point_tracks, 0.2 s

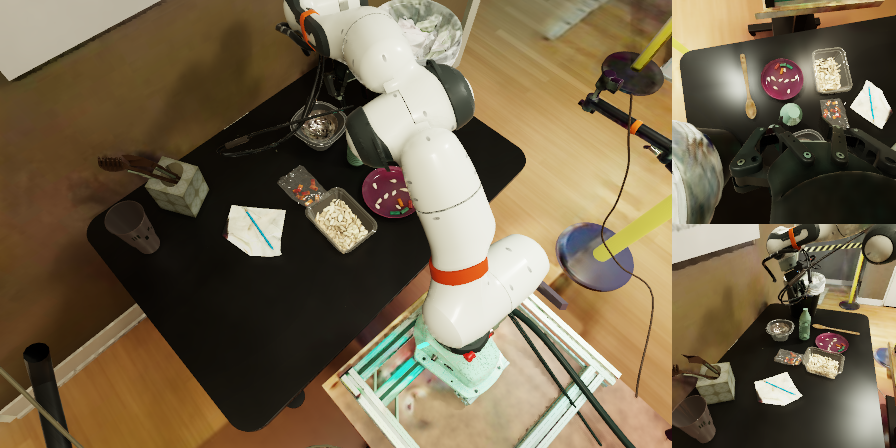R 51 -338 1181, 20 76 62, -86 44 -26, 67. Camera 1152, 0 -46 -89
0: (346.3, 57.1, 1.106)
1: (367.8, 95.0, 1.192)
2: (340.9, 106.6, 1.169)

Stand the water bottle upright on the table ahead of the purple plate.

0: (350.4, 42.3, 1.041)
1: (373.9, 83.5, 1.124)
2: (345.5, 95.7, 1.103)
